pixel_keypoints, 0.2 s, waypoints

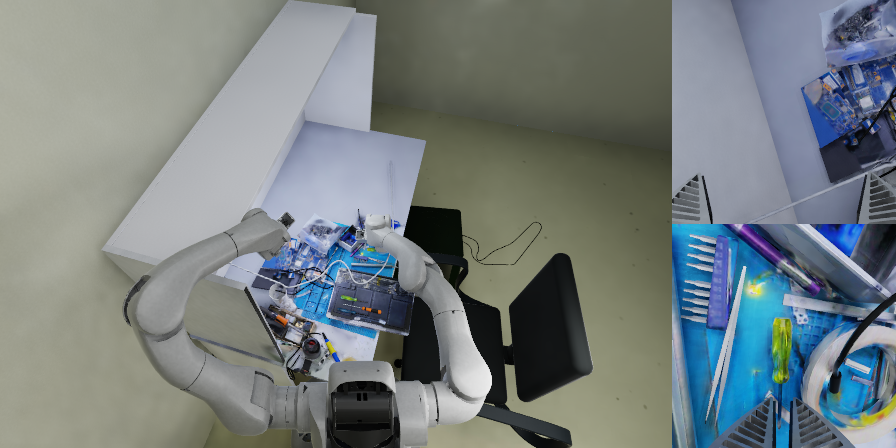R 204 107 1622, 18 32 93, 9 -95 31, 11. L -237 52 1238, -24 5 97, 69 72 13, 119. Camera 1435, -3 -57 -82

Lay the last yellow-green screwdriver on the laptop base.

R545527503547546501548531504 L430523500444548501411499500
